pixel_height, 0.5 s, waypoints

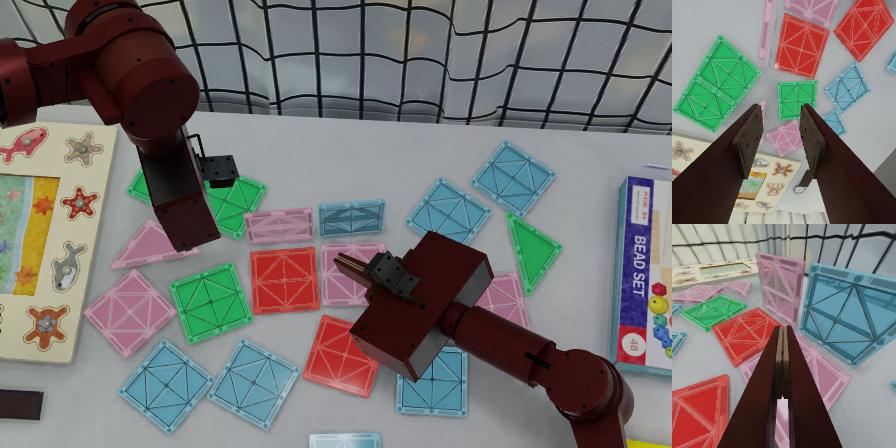R 13 877 344, -72 41 56, 61 0 79, 0. L -140 792 361, 10 99 -9, 32 -12 -94, 27. Camera 917, 0 91 41, 100 0 0

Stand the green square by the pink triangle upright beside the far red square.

R352264040500500500500 L175219133499497507499
